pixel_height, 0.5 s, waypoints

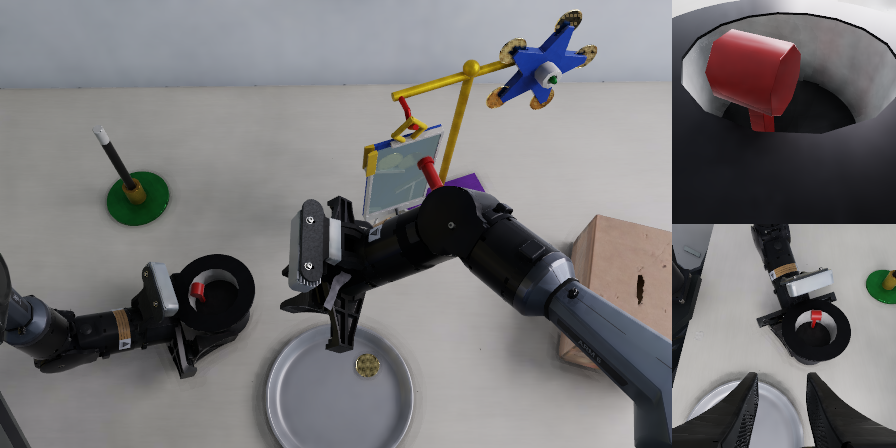R -53 624 251, -71 71 0, 1 0 100, 32. L -178 845 303, 82 46 34, 38 0 -92, 74. Camera 862, -1 88 47, 100 1 0

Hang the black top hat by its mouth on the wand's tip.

R294289238500500500501 L177186173522448480487
